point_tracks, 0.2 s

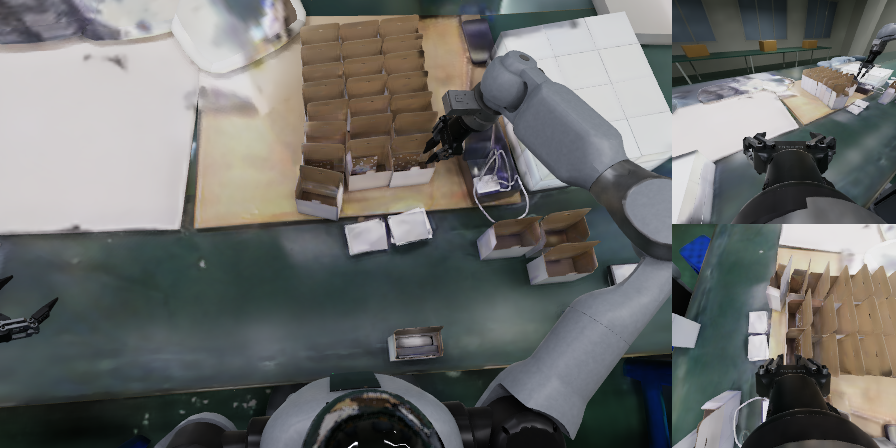R 209 -155 1118, -34 32 89, -14 -95 29, 25. L -575 119 928, 34 -55 76, 91 39 -12, 102. Camera 1178, 0 -30 -95
0: (456.0, 131.4, 1.011)
1: (428.8, 165.6, 1.111)
2: (425.0, 148.0, 1.124)
10: (-21.3, 331.9, 0.837)
11: (62.0, 299.7, 0.920)
12: (8.7, 273.6, 0.935)

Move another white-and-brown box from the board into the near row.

0: (443.9, 144.2, 1.053)
1: (419.0, 176.8, 1.152)
2: (415.3, 159.3, 1.166)
